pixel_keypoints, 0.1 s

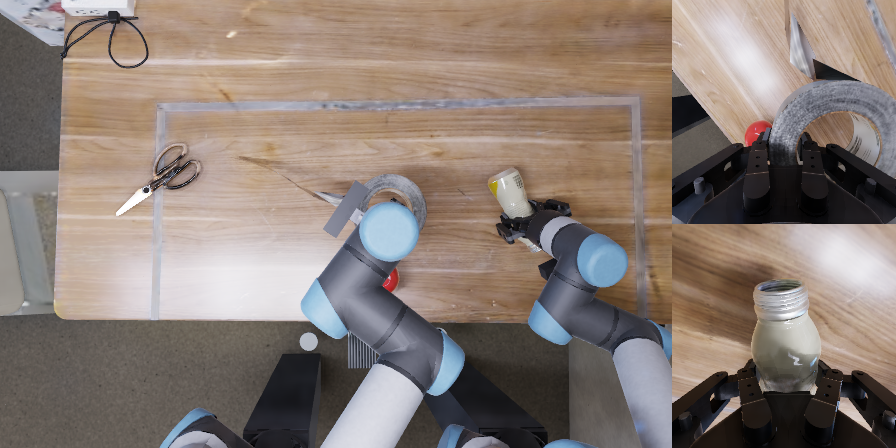R 378 -25 1151, -16 -30 94, -90 43 -2, 51. L 68 20 997, -1 4 100, 56 -83 4, 28. Camera 1199, 0 -5 -100

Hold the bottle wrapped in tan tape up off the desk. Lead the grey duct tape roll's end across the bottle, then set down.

R713510502690478502677488502 L547511516545507513538521514
